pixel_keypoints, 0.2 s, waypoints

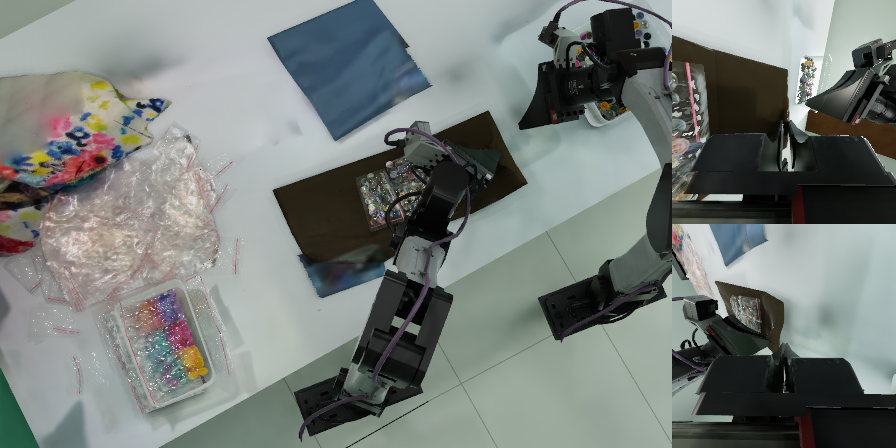R 322 -175 1313, -67 8 74, 72 -18 67, 0. L 265 -117 1326, 48 -70 53, 37 -38 -85, 9. Camera 1365, 0 -12 -99

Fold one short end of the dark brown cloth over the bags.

R742329508675345508682344508 L621468497660387481656393477
